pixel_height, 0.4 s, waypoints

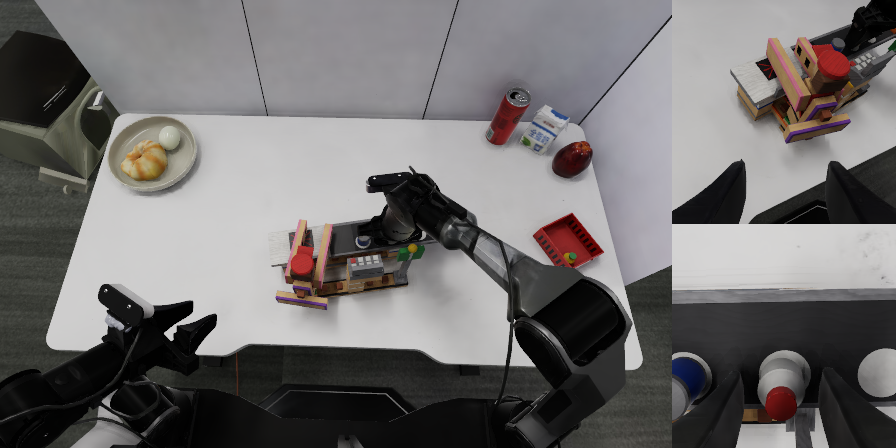R 101 748 321, -3 98 17, 99 0 16, 38. L -207 598 130, 51 64 58, 85 -25 -46, 40. Camera 859, -1 91 42, 100 1 0

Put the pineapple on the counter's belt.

R396227150500500500501 L197316261500500500499
